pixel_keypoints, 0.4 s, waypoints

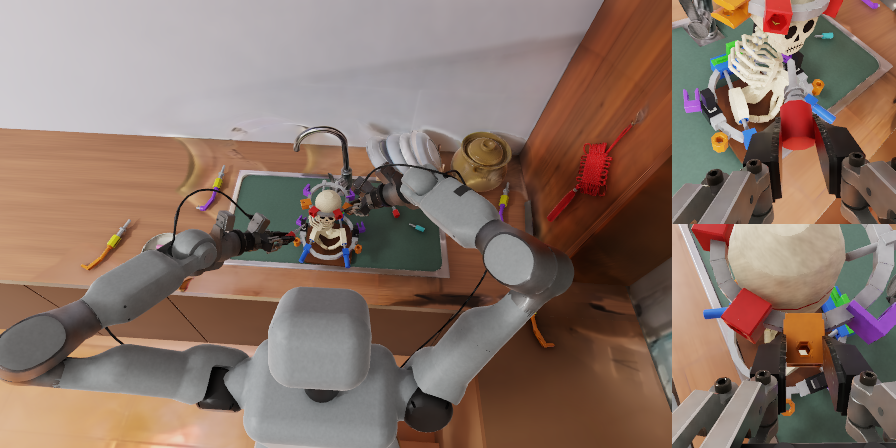R 38 -47 1194, -54 17 82, 49 -73 47, 24. L -135 38 1144, 66 -5 75, 70 42 -58, 19. Camera 1227, 0 -55 -84

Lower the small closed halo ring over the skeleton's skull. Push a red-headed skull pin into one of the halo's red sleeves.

R538464501511483503516471499 L421525500457523503451516497
